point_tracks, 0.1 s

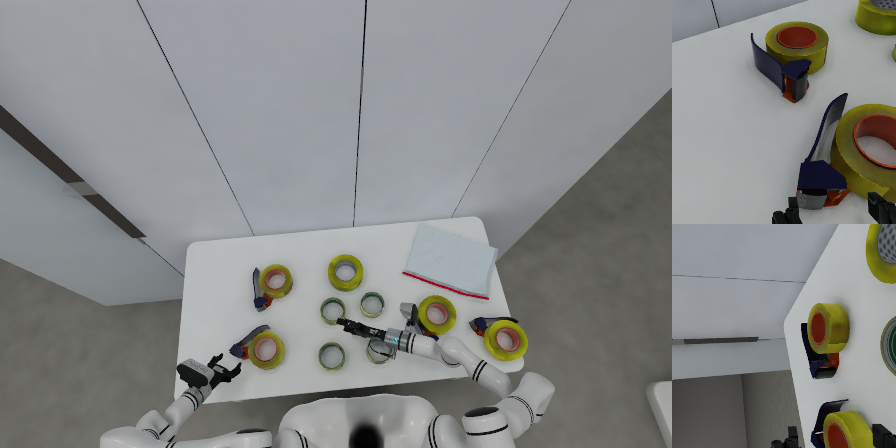R 27 316 1186, -90 -12 42, 31 52 80, 61. L -351 453 1248, 26 -19 95, 92 36 -19, 58. Camera 1397, -2 -45 -90
0: (381.2, 335.0, 1.135)
1: (340.7, 321.5, 1.153)
2: (348.3, 329.5, 1.218)
10: (207.6, 383.5, 1.134)
11: (239.4, 367.2, 1.240)
12: (218.7, 357.1, 1.255)

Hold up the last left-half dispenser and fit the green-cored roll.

10: (198.7, 386.9, 1.083)
11: (232.5, 369.5, 1.190)
12: (210.9, 359.0, 1.204)
